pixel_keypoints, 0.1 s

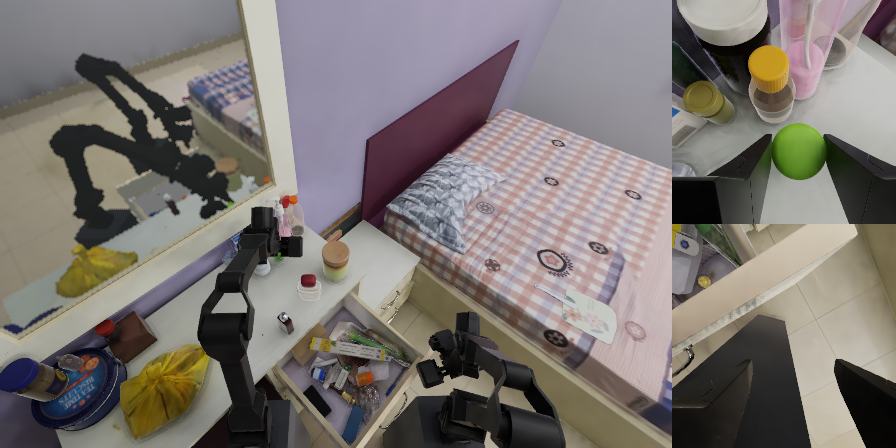R 307 414 874, -2 57 82, 96 -22 17, 56. L -190 73 984, 2 8 100, 100 1 -2, 31. Camera 885, 0 -64 -77

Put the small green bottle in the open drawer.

R623706500595725499621712501 L440532449457530455443529457
